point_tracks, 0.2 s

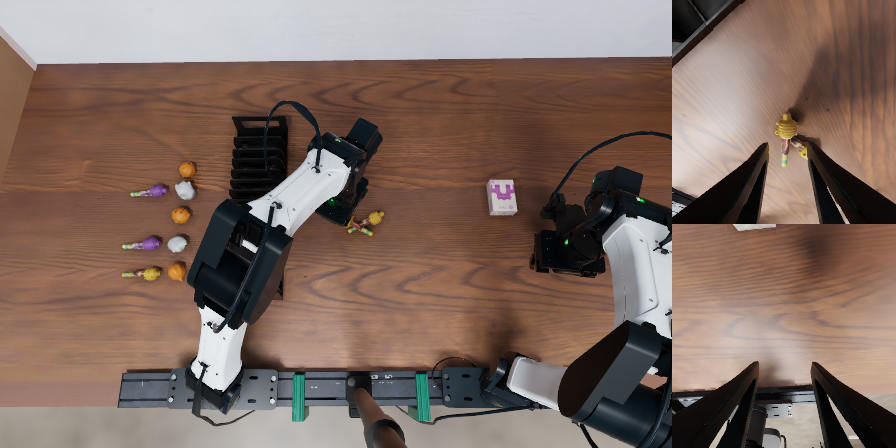R 392 75 795, 1 34 94, 99 10 -4, 50. L 15 -28 889, 6 30 95, 50 -83 23, 39. Camera 899, -1 -34 -94
0: (583.0, 245.2, 0.683)
1: (529.2, 262.4, 0.797)
2: (567.7, 266.3, 0.794)
10: (340.5, 188.3, 0.775)
11: (350.3, 198.8, 0.896)
12: (336.1, 222.3, 0.882)

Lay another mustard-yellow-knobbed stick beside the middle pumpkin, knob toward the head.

0: (582.9, 245.2, 0.683)
1: (529.0, 262.4, 0.797)
2: (567.7, 266.3, 0.794)
10: (340.3, 188.6, 0.772)
11: (351.2, 199.1, 0.893)
12: (337.1, 223.0, 0.879)
